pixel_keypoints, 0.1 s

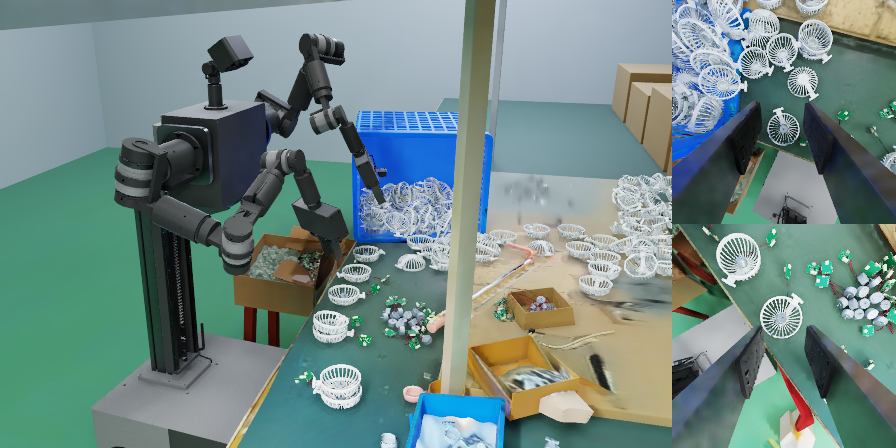R -8 79 1788, 30 79 54, 65 25 -72, 34. L 140 -86 2068, 42 80 43, 7 44 -90, 35. Camera 856, 0 -94 -34

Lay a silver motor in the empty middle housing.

done
